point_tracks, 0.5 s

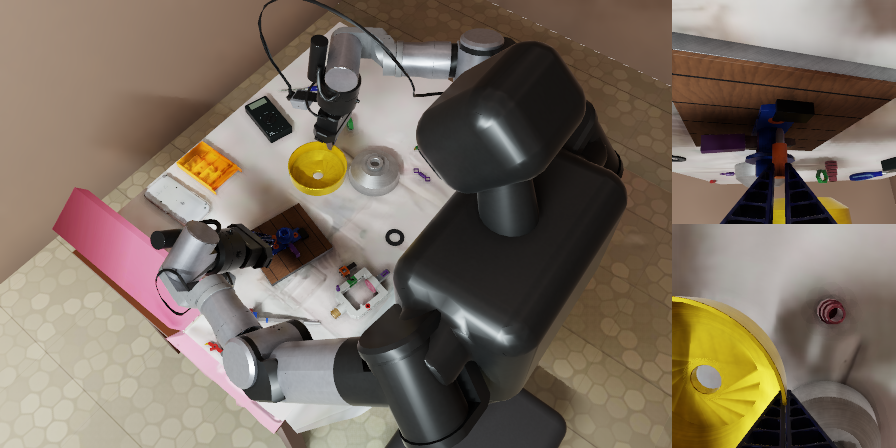R -15 -190 1317, -18 47 86, 43 -75 50, 3. L -149 37 1242, 41 -5 91, -77 -56 32, 10. Camera 1153, -1 -50 -86
0: (338.9, 114.0, 1.214)
1: (327.9, 149.2, 1.311)
2: (332.1, 142.8, 1.323)
10: (240.8, 244.5, 1.133)
11: (266.1, 236.5, 1.247)
12: (275.5, 243.8, 1.237)

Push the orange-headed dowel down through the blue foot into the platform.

0: (339.1, 114.1, 1.214)
1: (328.3, 148.9, 1.312)
2: (331.9, 143.3, 1.322)
10: (242.3, 246.8, 1.142)
11: (268.9, 240.1, 1.254)
12: (275.2, 245.0, 1.248)
